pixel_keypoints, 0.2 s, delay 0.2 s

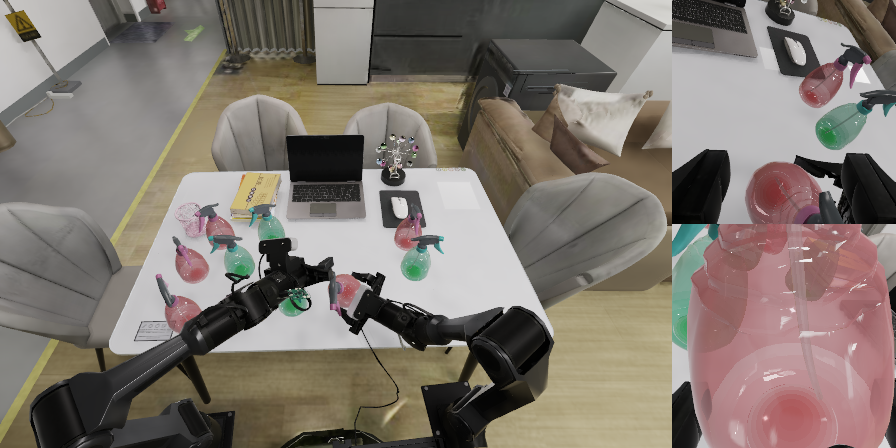R 32 183 829, -70 -25 67, 46 -87 16, 83. L -50 88 708, 45 -23 86, 88 -6 -48, 59. Camera 864, 0 -66 -75

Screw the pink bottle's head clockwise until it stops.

R547637503506628515520583502 L456602466498587489471590473
